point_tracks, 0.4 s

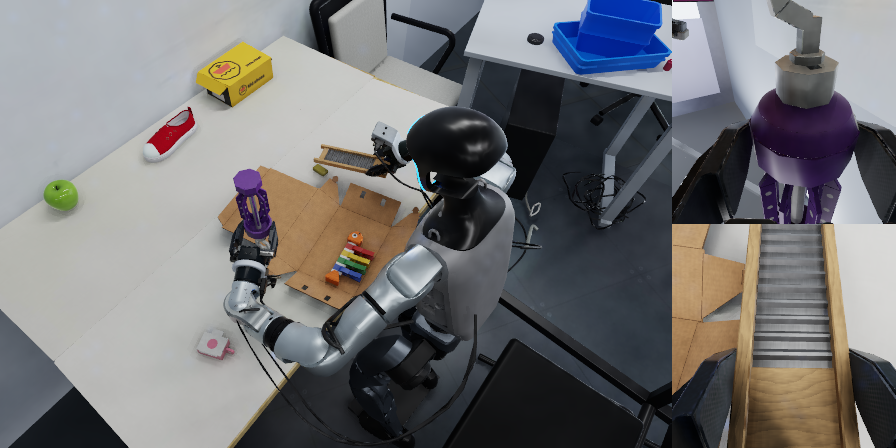R 94 -155 1194, -69 21 69, 33 -76 56, 62. L -158 3 942, 9 -86 51, -100 -6 7, 57. Camera 958, 0 -59 -81
0: (410.0, 148.8, 1.111)
1: (368.1, 175.0, 1.171)
2: (377.1, 153.1, 1.216)
10: (247.1, 279.6, 0.881)
11: (239.5, 224.3, 0.944)
12: (276.8, 226.6, 0.939)

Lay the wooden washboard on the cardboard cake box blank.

0: (404.7, 144.4, 1.098)
1: (365.0, 176.7, 1.142)
2: (364.2, 157.9, 1.180)
10: (247.2, 279.6, 0.881)
11: (243.9, 224.5, 0.944)
12: (272.7, 226.4, 0.940)
